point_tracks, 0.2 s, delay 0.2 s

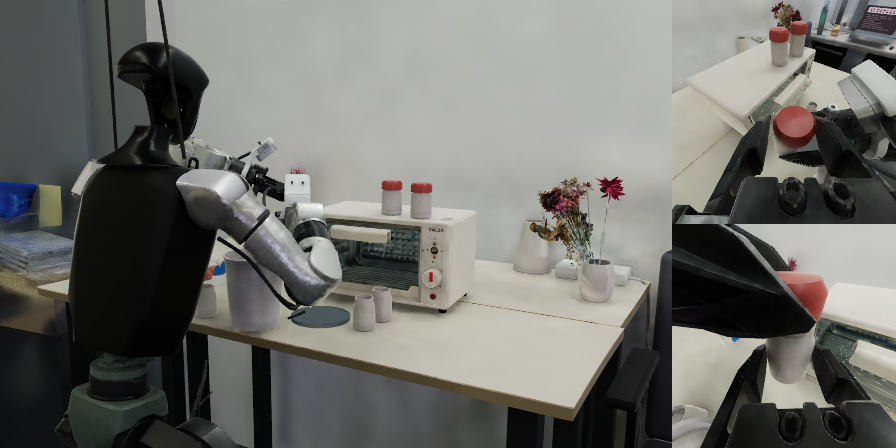R -85 3 1325, -12 4 99, 99 -1 12, 41. L -87 -55 1309, 91 40 14, 7 17 -98, 42. Camera 412, 0 -98 -18
0: (297.3, 222.9, 1.206)
1: (277.9, 225.5, 1.321)
2: (308.6, 225.1, 1.329)
10: (234.7, 170.6, 1.293)
11: (291.6, 197.9, 1.279)
12: (291.4, 193.8, 1.340)

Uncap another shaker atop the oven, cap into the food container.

0: (297.0, 223.4, 1.206)
1: (279.9, 226.0, 1.322)
2: (305.2, 225.6, 1.328)
10: (235.0, 170.2, 1.293)
11: (292.2, 196.9, 1.287)
12: (291.6, 193.6, 1.336)
